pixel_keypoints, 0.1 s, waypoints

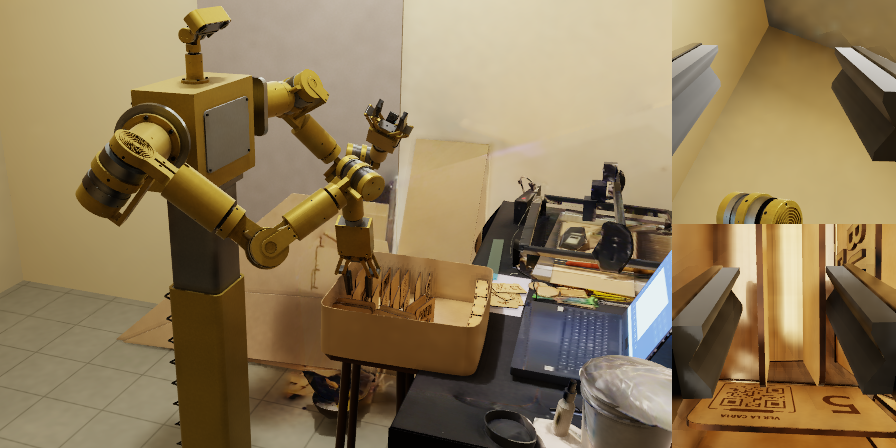R 59 167 1922, 8 77 63, 97 8 -22, 38. L 138 -280 1874, 5 -24 -97, -88 -47 7, 55. Camera 903, 0 -94 -34

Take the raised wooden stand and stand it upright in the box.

R520531494511582495536585494 L550357500541320500570343500
